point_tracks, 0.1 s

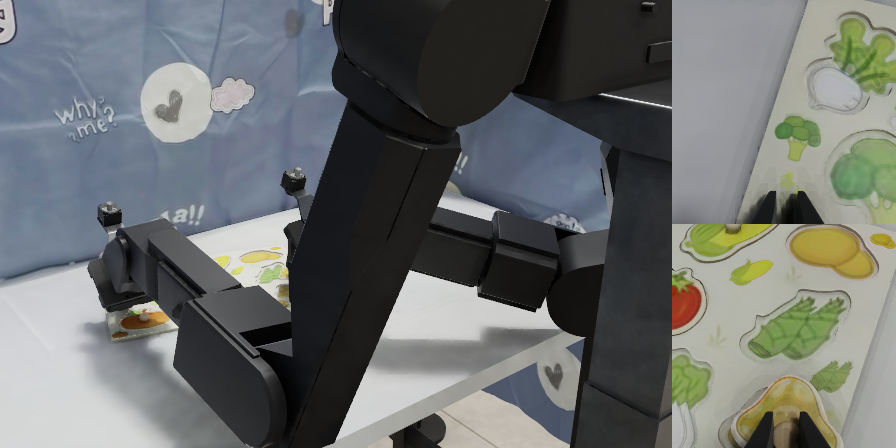R -59 59 1115, -49 49 72, 72 -24 65, 11. L -302 107 1068, -41 47 78, 80 -23 55, 9. Camera 510, 0 -93 -37
0: (335.9, 224.2, 1.028)
1: (287.6, 266.9, 1.105)
2: (303.8, 261.0, 1.125)
10: (138.7, 263.2, 0.974)
11: (131.1, 297.0, 1.076)
12: (111.0, 302.9, 1.060)

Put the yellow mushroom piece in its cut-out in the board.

0: (336.3, 226.7, 1.029)
1: (289.6, 268.1, 1.108)
2: (302.4, 263.1, 1.124)
10: (139.1, 267.8, 0.975)
11: (132.8, 302.8, 1.076)
12: (112.3, 309.1, 1.060)
